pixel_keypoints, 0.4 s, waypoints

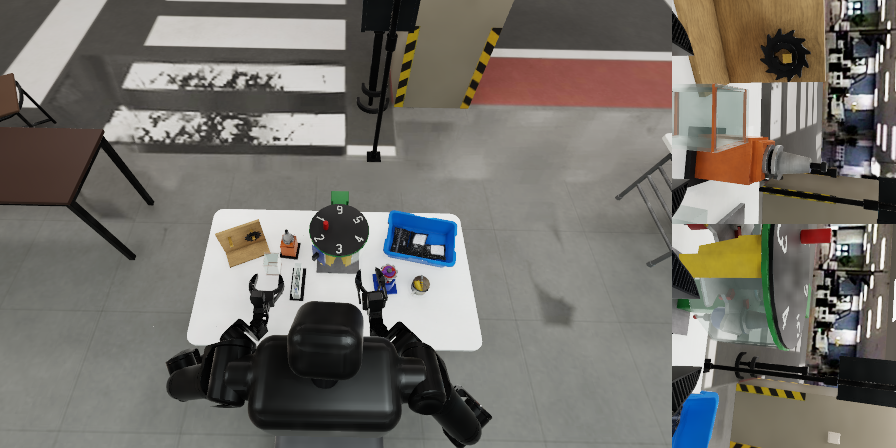R 118 174 1299, -10 -77 63, 99 -12 0, 53. L -279 207 1474, 4 -76 65, 100 4 -2, 89. Camera 1473, 1 -51 -86

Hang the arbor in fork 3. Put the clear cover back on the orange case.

R533625545525580543547584536 L429612500446575500422573500
